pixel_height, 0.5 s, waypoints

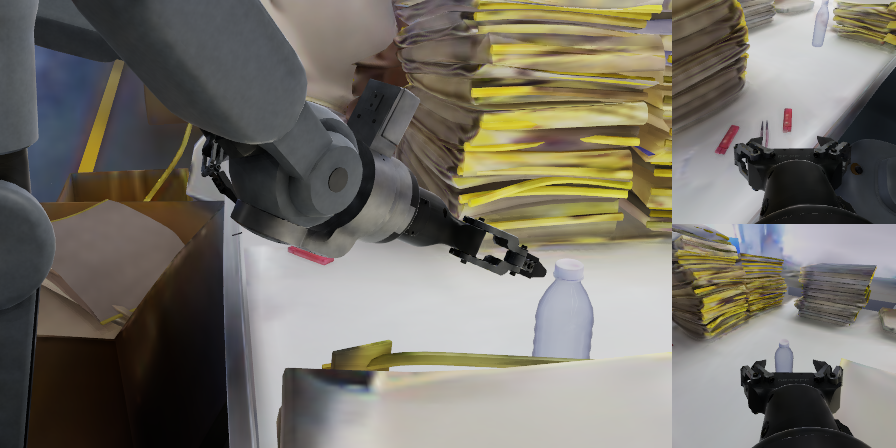R 163 375 855, 68 50 54, 62 0 -79, 89. L -115 522 1427, 56 72 -42, -61 1 -79, 102. Camera 603, 0 37 93, 100 0 0

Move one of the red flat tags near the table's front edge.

R507256228500500500501 L274197078502509504501
